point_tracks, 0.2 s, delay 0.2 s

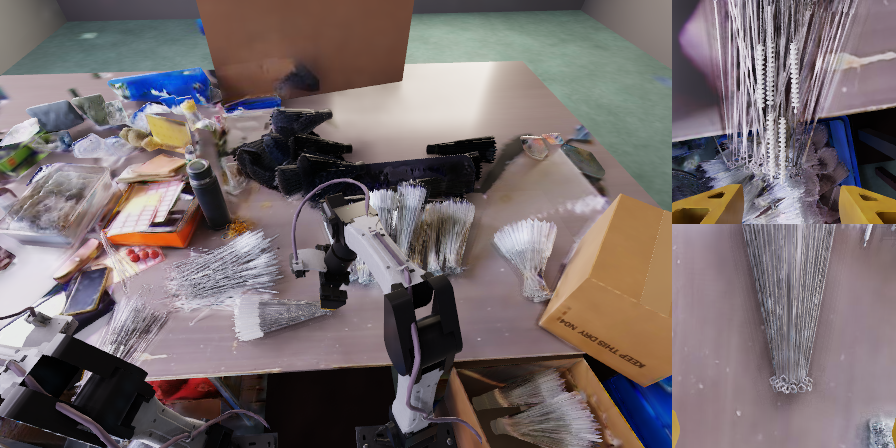R -32 143 817, -36 65 67, -12 -74 66, 92. L -538 289 689, 5 34 94, 100 6 -8, 40. Camera 854, 0 -66 -75
0: (341.6, 254.4, 0.737)
1: (324.9, 305.6, 0.780)
2: (320.5, 265.1, 0.854)
10: (10.9, 372.4, 0.576)
11: (81.2, 369.8, 0.687)
12: (53.1, 367.0, 0.691)

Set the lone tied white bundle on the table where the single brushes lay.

done
